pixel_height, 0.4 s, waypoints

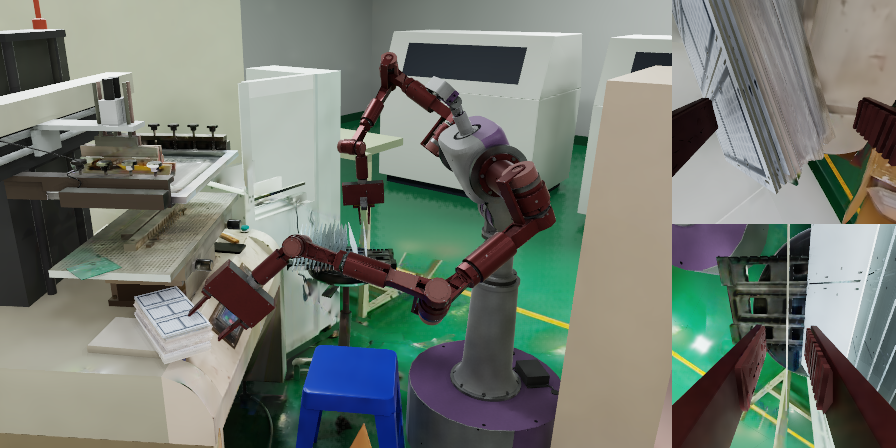R 114 797 2220, 6 100 0, -100 6 0, 26. L -322 743 1307, -73 68 -6, 67 74 7, 91. Camera 822, 0 34 94, 100 0 0

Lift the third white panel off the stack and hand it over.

R365221021500500499501 L209329065500500499501
